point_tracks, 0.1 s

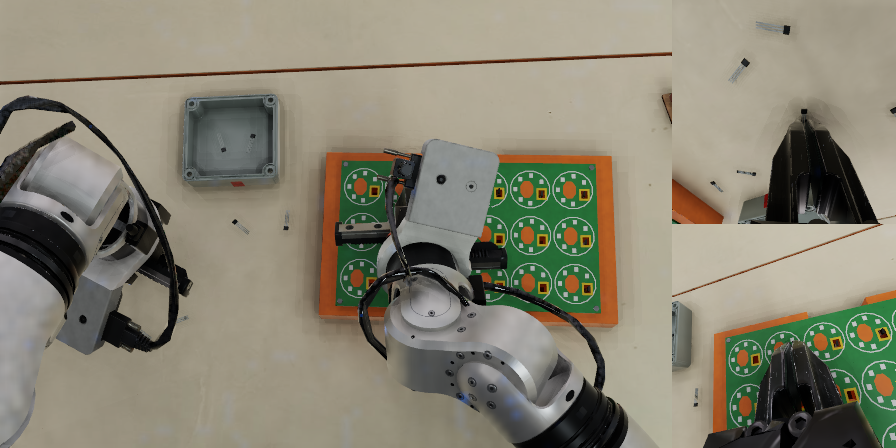R 63 -25 677, 3 -57 82, 100 -5 -7, 1. L -148 28 710, 8 25 96, -88 -43 19, 2. Camera 690, -8 -26 -96
0: (424.8, 289.0, 0.578)
1: (403.2, 192.7, 0.677)
2: (430.5, 191.4, 0.676)
10: (105.7, 220.2, 0.595)
11: (144.5, 251.9, 0.712)
12: (166.8, 263.4, 0.708)

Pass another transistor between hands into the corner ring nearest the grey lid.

0: (424.7, 290.1, 0.582)
1: (403.9, 194.0, 0.681)
2: (429.5, 192.7, 0.680)
10: (93.2, 221.4, 0.577)
11: (144.5, 252.0, 0.695)
12: (166.3, 260.6, 0.690)
